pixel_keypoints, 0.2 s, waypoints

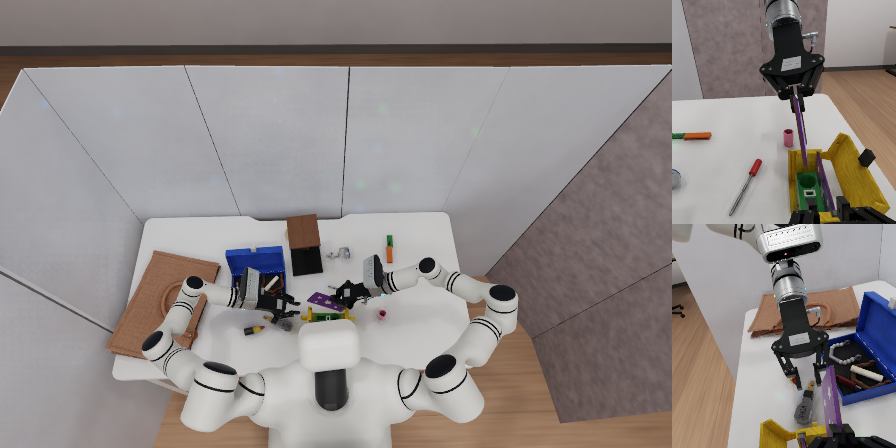R -8 230 1249, -83 31 47, 6 -78 62, 4. L -127 266 1283, 86 24 45, 0 88 -48, 23. Camera 1395, 2 -49 -87

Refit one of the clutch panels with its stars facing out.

R535602512498616502499610498 L423614489460633480460608484
